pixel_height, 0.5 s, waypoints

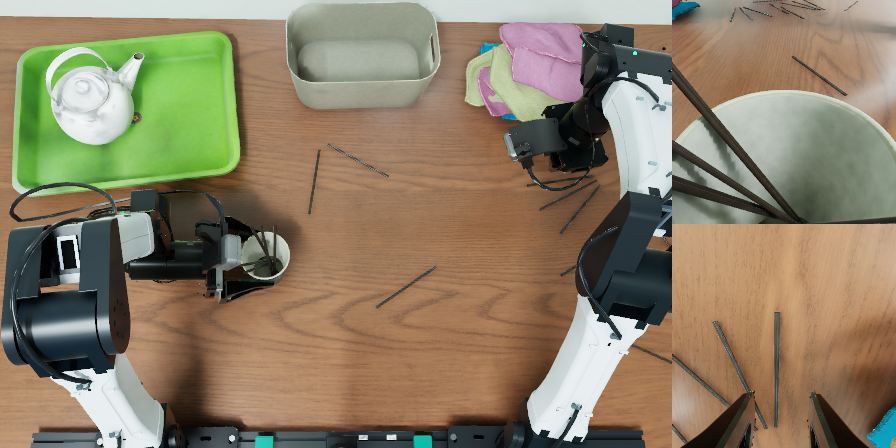R 373 813 393, 2 100 2, -18 -1 98, 23. L -81 840 230, 97 23 7, 7 0 -100, 67. Camera 904, 3 94 33, 100 -3 0

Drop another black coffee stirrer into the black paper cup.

R555163084500501501501 L265261064500500500499
